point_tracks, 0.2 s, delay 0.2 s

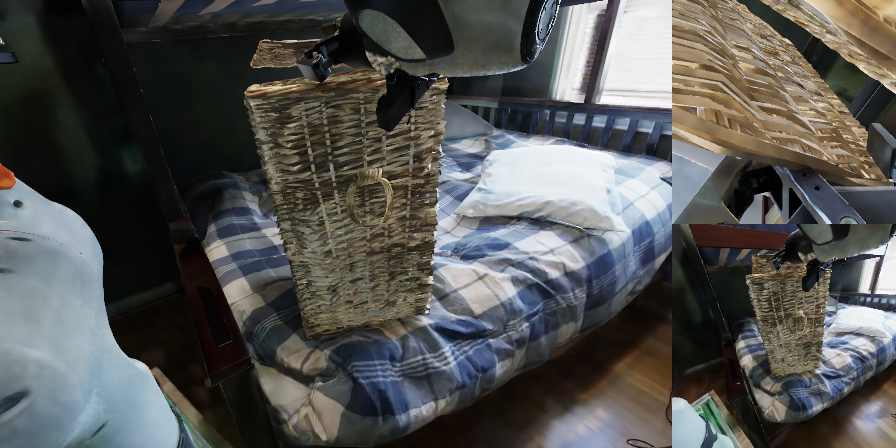R -34 -282 518, -57 -34 75, -65 74 -16, 60. Camera 573, -10 -88 -46
0: (362.7, 38.5, 0.428)
1: (330.8, 28.4, 0.525)
2: (297.2, 61.8, 0.511)

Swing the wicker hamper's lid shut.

0: (357.4, 40.1, 0.425)
1: (326.0, 29.3, 0.520)
2: (292.4, 63.2, 0.508)
